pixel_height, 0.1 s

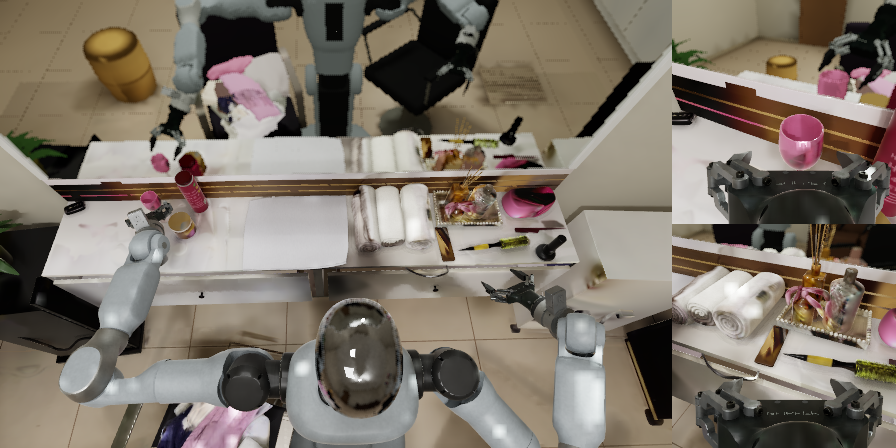R 495 1093 415, -31 60 74, 92 0 39, 102. L -635 1110 669, -40 51 76, 89 1 46, 101. Camera 1234, 0 88 48, 100 0 0

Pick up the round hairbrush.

L150209157501501500501
